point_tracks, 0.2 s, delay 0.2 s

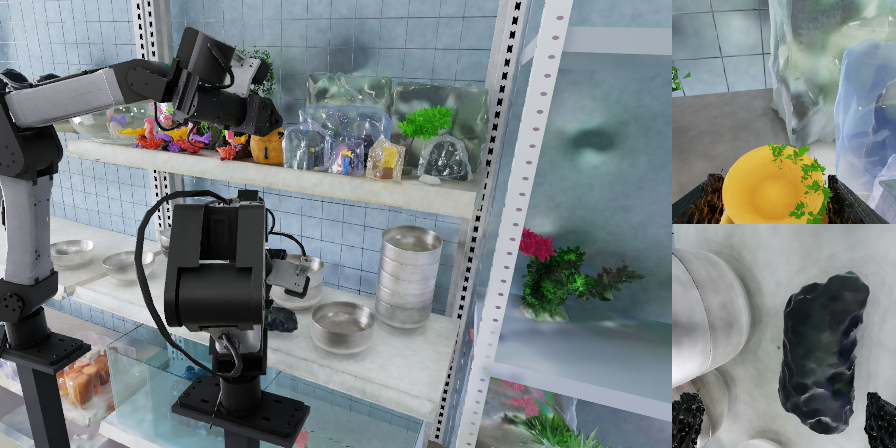R -134 142 843, 14 61 78, -19 79 -58, 80. L -131 -200 783, 50 -6 86, 84 26 -47, 50. Camera 507, 5 -95 -31
0: (254.0, 261.6, 0.749)
1: (277.6, 271.8, 0.872)
2: (264.0, 314.9, 0.814)
10: (221.2, 108.1, 0.680)
11: (282.0, 122.4, 0.767)
12: (254.1, 117.4, 0.800)

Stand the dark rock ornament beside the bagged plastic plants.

0: (263.9, 274.0, 0.799)
1: (281.7, 296.9, 0.910)
2: (265.3, 333.5, 0.833)
10: (192.5, 98.8, 0.633)
11: (259.9, 115.3, 0.722)
12: (230.5, 110.1, 0.753)
